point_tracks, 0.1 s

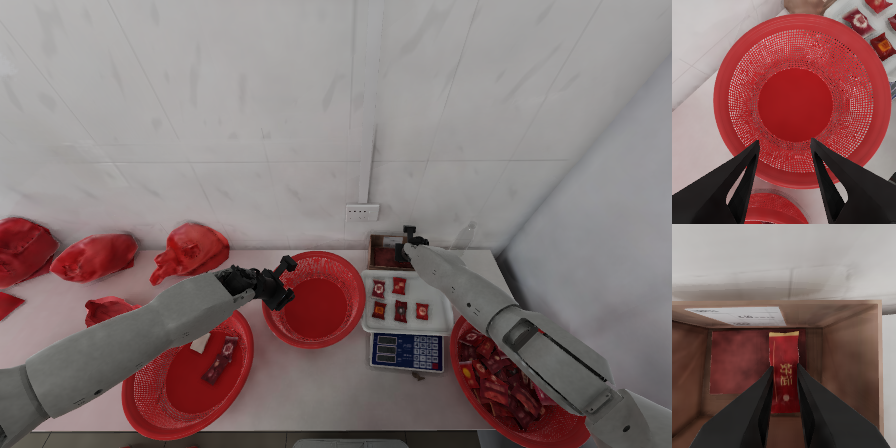R 272 124 1020, 5 21 98, 100 6 -6, 26. L -155 206 780, 35 31 88, 71 53 -47, 60. Base. Camera 912, 0 -66 -75
0: (411.4, 252.1, 0.903)
1: (398.3, 254.6, 1.021)
2: (409.9, 255.5, 1.019)
10: (261.3, 287.8, 0.674)
11: (293.4, 300.1, 0.761)
12: (277.3, 282.9, 0.799)
base: (0.000, 0.000, 0.000)

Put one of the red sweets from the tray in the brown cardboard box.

0: (411.2, 252.9, 0.907)
1: (398.9, 255.4, 1.025)
2: (409.0, 256.1, 1.023)
10: (261.3, 287.7, 0.674)
11: (293.5, 300.1, 0.761)
12: (277.3, 282.8, 0.799)
base: (0.000, 0.000, -0.001)
